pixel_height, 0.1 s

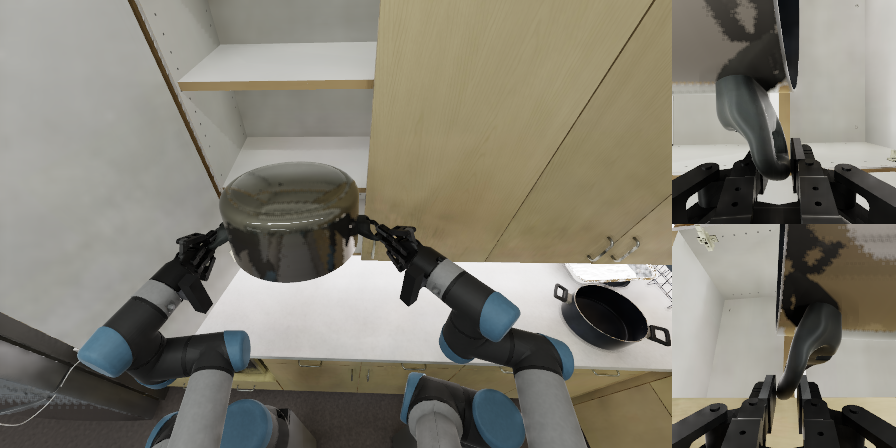R 102 493 423, -60 10 79, -1 -99 12, 15. L -305 490 412, 28 11 95, 0 99 -11, 14. Camera 1161, -2 73 68, 100 2 0

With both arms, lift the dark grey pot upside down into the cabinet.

R384227687508500500486 L212230688507498500486
